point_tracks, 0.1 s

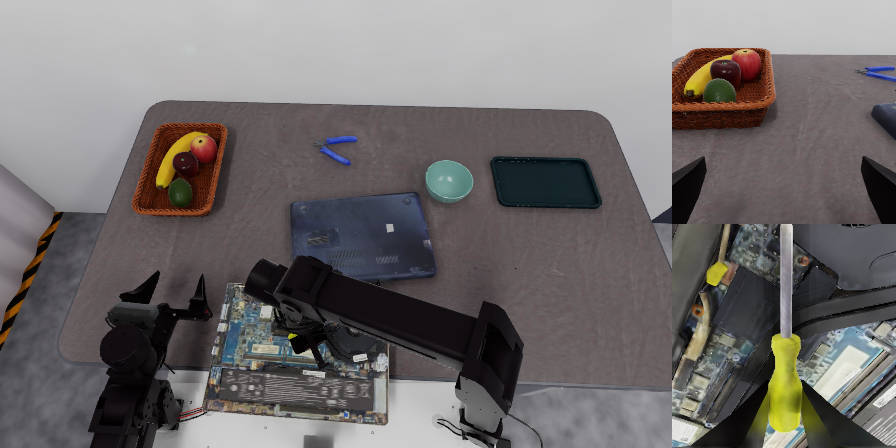R -68 209 722, -11 54 84, 43 78 -45, 18. L -316 110 767, 10 -76 64, 99 7 -8, 92. Camera 849, -1 -49 -87
0: (301.9, 312.3, 0.622)
1: (296.0, 325.1, 0.731)
2: (303.8, 343.5, 0.714)
10: (154.9, 335.4, 0.690)
11: (206.0, 281.1, 0.763)
12: (152.6, 276.6, 0.771)

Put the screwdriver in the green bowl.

0: (306.3, 301.8, 0.603)
1: (301.4, 320.7, 0.708)
2: (305.5, 330.5, 0.699)
